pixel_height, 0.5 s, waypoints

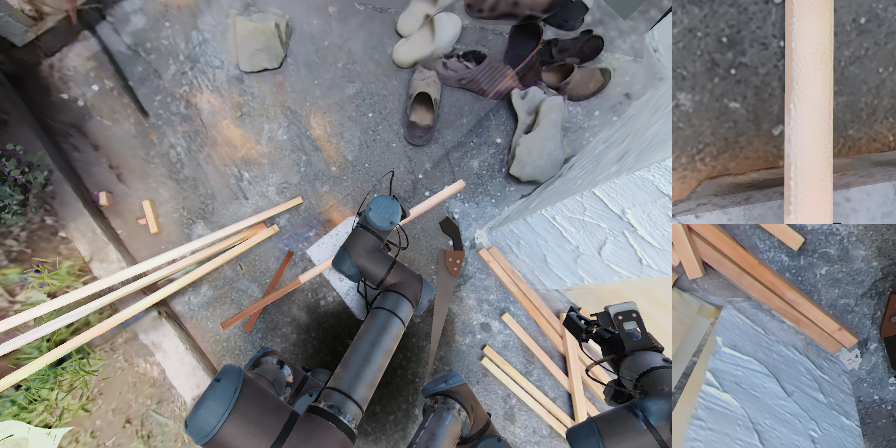R 522 802 -25, 15 87 47, -97 4 24, 87. L 102 1099 186, 0 100 -1, 51 -1 -86, 23. Camera 1242, 0 98 20, 100 0 0

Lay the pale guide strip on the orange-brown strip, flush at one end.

L372237136501501500533
